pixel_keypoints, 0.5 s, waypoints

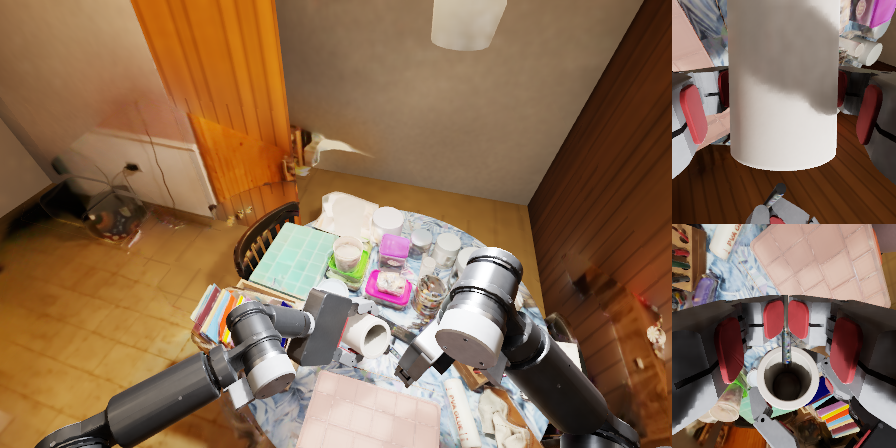R 165 319 698, -5 64 77, -77 46 -44, 11. L 74 277 818, 50 33 80, 38 -92 14, 86. Base. Camera 1089, -1 -70 -71

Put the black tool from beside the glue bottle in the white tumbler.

R575673535566697528559708533 L506656500536634499522689501
